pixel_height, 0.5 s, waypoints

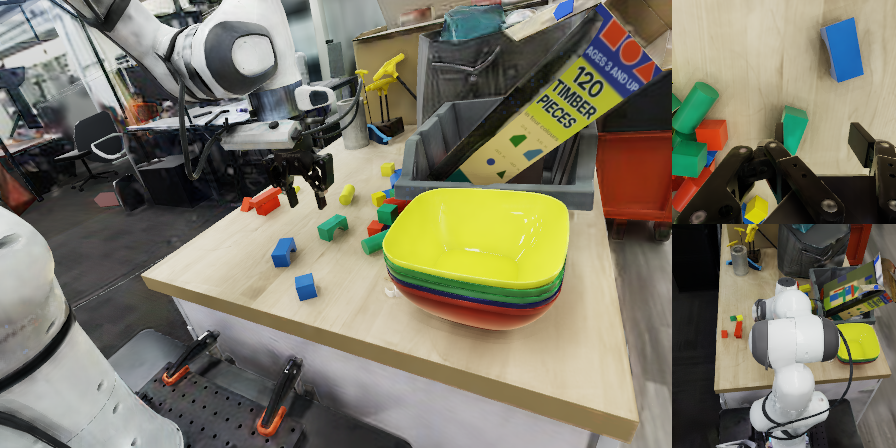R -109 267 591, 1 100 3, -89 -1 46, 61. Camera 356, -9 48 87, 98 19 0

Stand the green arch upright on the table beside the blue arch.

R325208064497516501499
